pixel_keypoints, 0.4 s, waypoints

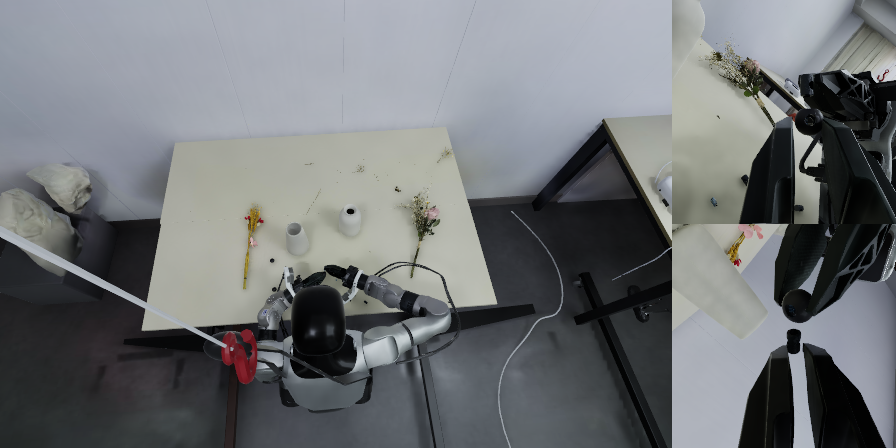R -24 138 1078, -90 -31 29, -37 26 -89, 6. L -45 163 1088, 84 -54 3, 26 35 -90, 14. Camera 1160, 0 -46 -89

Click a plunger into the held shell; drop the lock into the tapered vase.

R528588501493567497491569505 L455607500486578506485574494
